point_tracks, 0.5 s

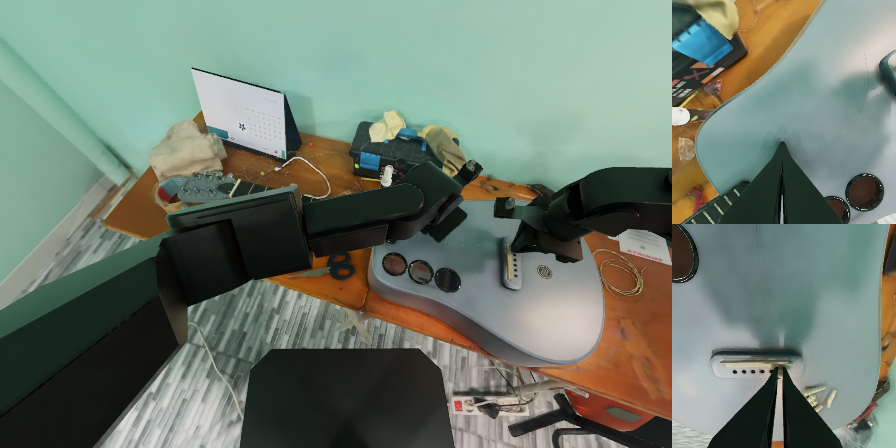R 342 43 505, -12 45 88, 30 -83 47, 5. L 185 -2 536, 30 27 92, 62 68 -40, 0. Base. Camera 573, 0 -50 -87
0: (576.8, 216.5, 0.400)
1: (518.7, 253.1, 0.499)
2: (518.5, 241.4, 0.511)
10: (430.5, 202.1, 0.426)
11: (433.1, 226.3, 0.532)
12: (425.5, 219.4, 0.540)
base: (0.000, 0.000, 0.000)

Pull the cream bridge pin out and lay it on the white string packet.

0: (589.3, 208.6, 0.381)
1: (527.2, 248.6, 0.480)
2: (526.8, 239.1, 0.490)
10: (429.1, 202.7, 0.430)
11: (431.3, 226.8, 0.536)
12: (423.7, 220.0, 0.544)
base: (0.000, 0.000, 0.001)
